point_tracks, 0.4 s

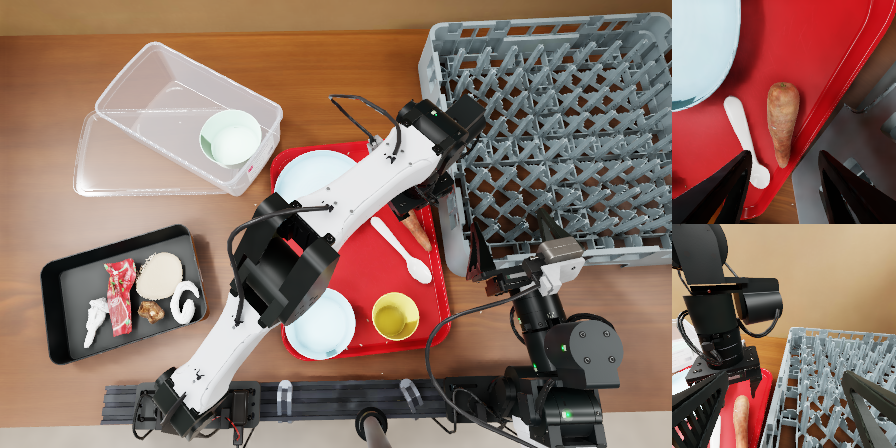R 242 0 596, -20 -94 29, 98 -20 5, 94. L 134 -38 754, 7 31 95, 86 -50 10, 55. Camera 789, 0 -30 -95
0: (538.4, 309.6, 0.561)
1: (469.9, 232.5, 0.593)
2: (548.1, 216.2, 0.598)
10: (419.4, 173.7, 0.641)
11: (429.4, 191.9, 0.758)
12: (393.5, 213.0, 0.750)

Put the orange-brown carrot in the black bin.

0: (538.4, 309.6, 0.561)
1: (470.0, 232.4, 0.593)
2: (548.2, 216.2, 0.598)
10: (418.3, 174.7, 0.646)
11: (427.4, 192.8, 0.764)
12: (392.0, 213.9, 0.755)
